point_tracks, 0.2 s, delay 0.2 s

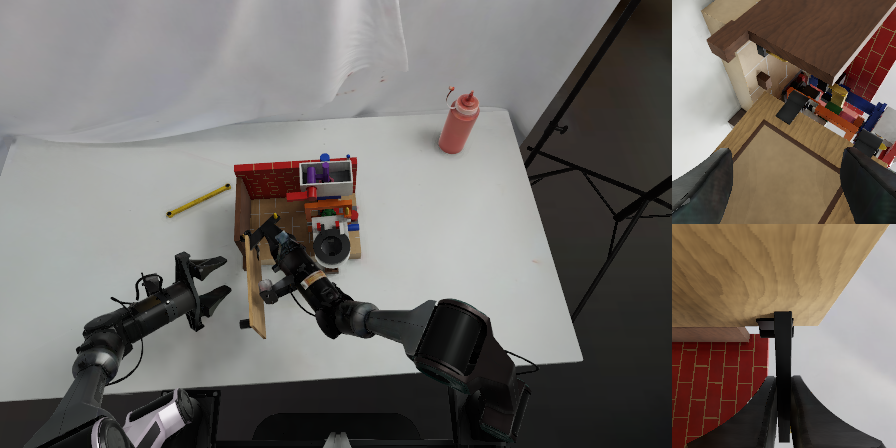R -134 13 817, -62 -69 37, -4 -44 -90, 7. L -228 103 810, 63 -36 69, -1 -89 -45, 61. Camera 940, -1 -42 -91
0: (304.2, 274.8, 0.773)
1: (269.7, 233.2, 0.829)
2: (267.2, 227.4, 0.805)
10: (164.9, 306.5, 0.727)
11: (217.6, 258.8, 0.792)
12: (223.2, 292.9, 0.829)

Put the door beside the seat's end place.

0: (300.2, 274.3, 0.784)
1: (267.1, 231.0, 0.835)
2: (265.5, 226.8, 0.817)
10: (164.9, 306.6, 0.727)
11: (217.6, 258.6, 0.792)
12: (223.2, 293.1, 0.829)
